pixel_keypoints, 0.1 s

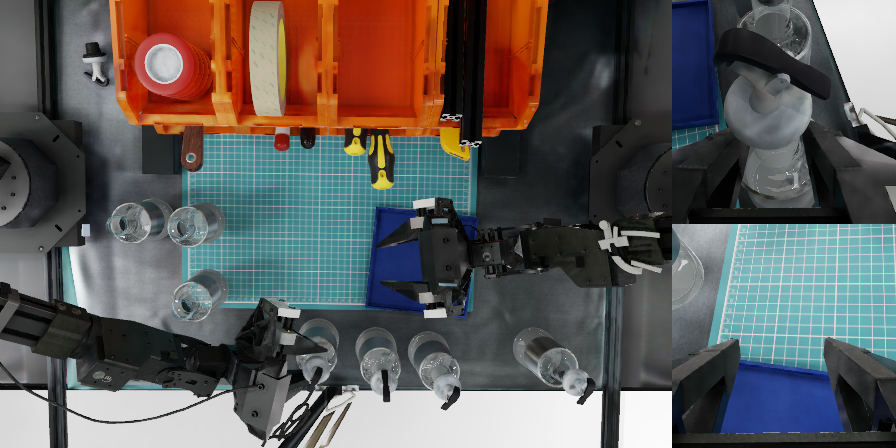R 72 53 776, -79 13 60, -9 -99 10, 45. L -25 182 747, 80 15 58, -24 97 8, 26. Camera 866, 0 7 -100

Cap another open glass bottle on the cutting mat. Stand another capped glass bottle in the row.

R632544491555595494550519496 L401718492481740488487704489
